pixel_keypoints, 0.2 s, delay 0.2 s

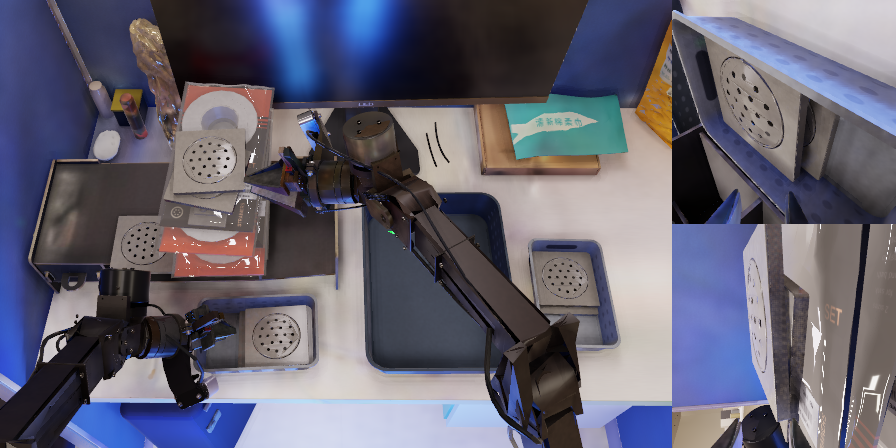R -111 -54 888, -95 -1 31, 28 42 86, 24. L -169 164 980, 66 8 75, -71 40 58, 24. Camera 1005, 0 -51 -86

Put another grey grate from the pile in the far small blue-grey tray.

R503440501414429500428453504 L315661479376663482395648479
